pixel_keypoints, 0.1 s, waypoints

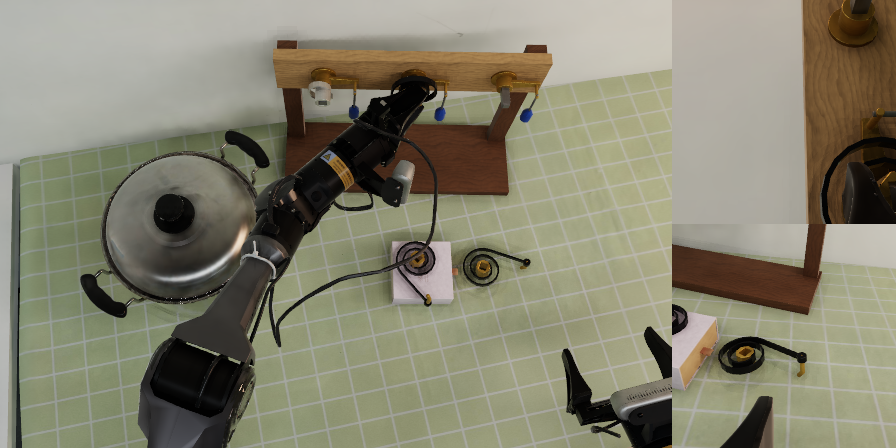R 347 158 829, -20 -75 63, 97 -25 1, 100. L 103 -160 862, 73 -64 22, 0 32 95, 24. Camera 987, 0 -34 -94

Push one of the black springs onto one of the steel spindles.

L511402500575334509580300491
